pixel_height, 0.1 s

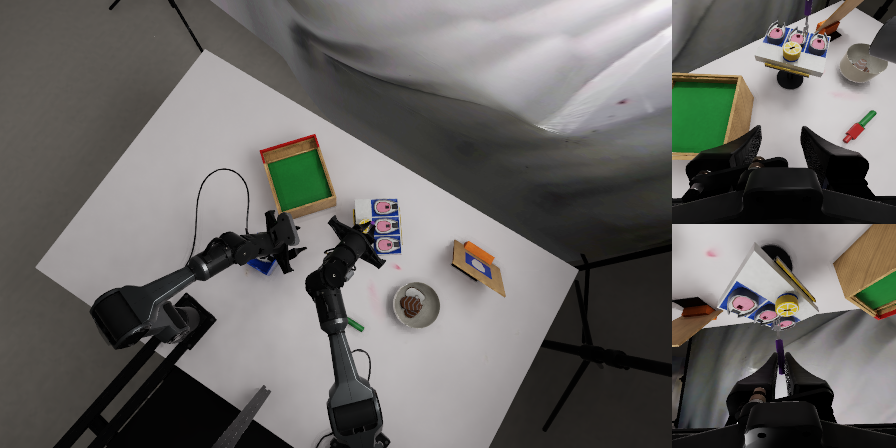R 86 962 175, 48 64 59, -74 -6 67, 9. L -96 1023 157, 60 77 21, 32 1 -95, 50. Camera 1187, 0 98 19, 100 0 0

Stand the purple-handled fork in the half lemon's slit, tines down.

R367223222505493489491 L298239164500500500501
